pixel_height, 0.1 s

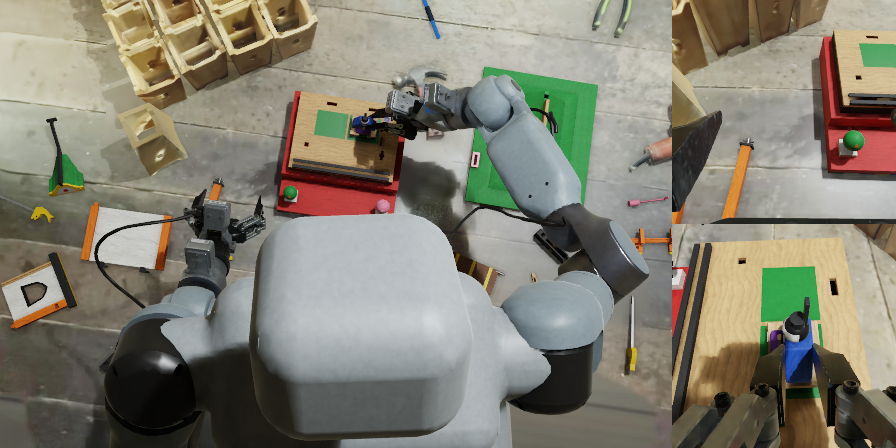R 73 1417 454, -69 71 12, 14 -3 99, 19. L -191 1308 281, 12 59 80, 99 -3 -12, 101. Camera 1544, 0 99 17, 100 0 0

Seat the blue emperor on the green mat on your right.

R372124123499500500481
